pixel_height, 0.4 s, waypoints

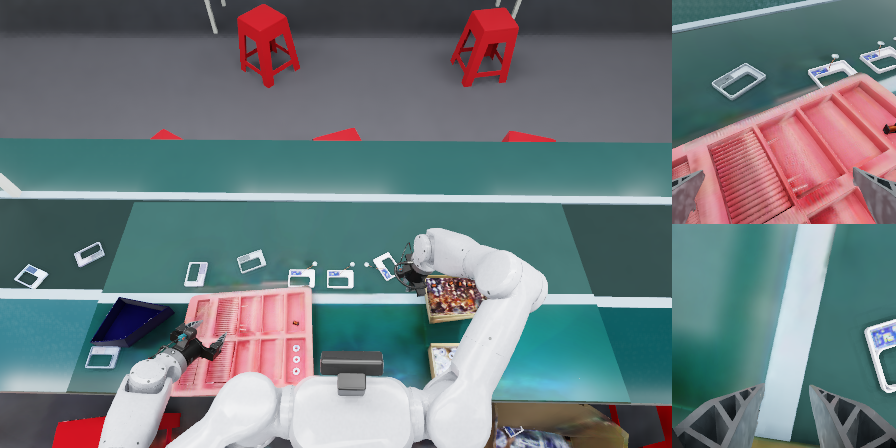R 220 1211 516, -18 98 -4, -17 1 98, 24. L -374 1142 352, 32 60 73, 91 1 -41, 83. Camera 1319, -1 85 53, 100 1 0

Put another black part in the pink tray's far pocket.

R437280098504490479501
